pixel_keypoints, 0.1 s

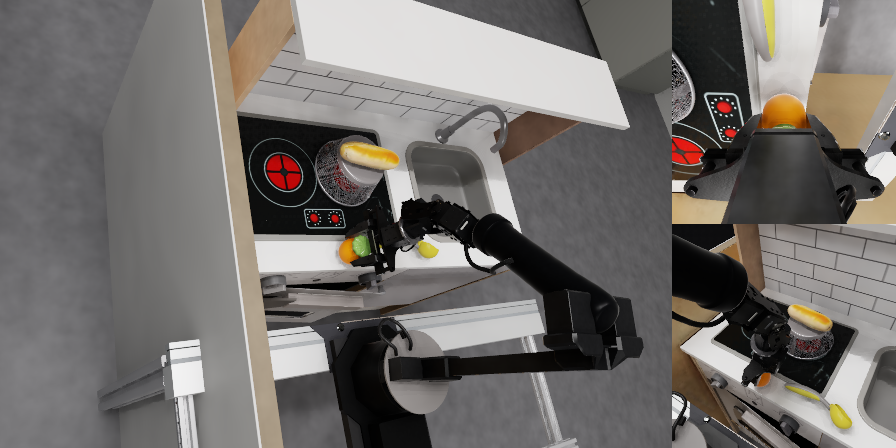R 34 38 844, -73 31 61, 18 95 -26, 38. Camera 697, 52 -34 -79

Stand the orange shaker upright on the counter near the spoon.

R581505509518531502520549513
